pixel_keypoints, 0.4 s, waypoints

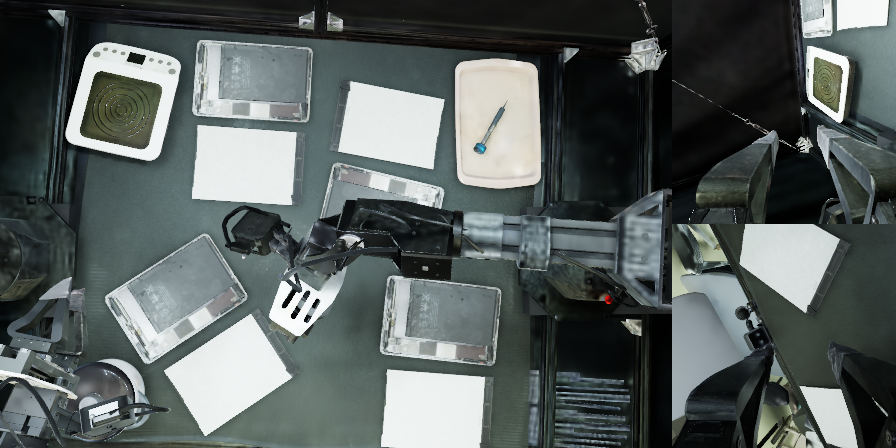R -59 126 651, -38 55 75, 42 -62 66, 39. L -312 79 564, 18 -85 49, -14 47 87, 28. Camera 840, 6 -7 -100

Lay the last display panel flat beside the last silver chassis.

R485574497444662495466611500 L186756500244611503229588496
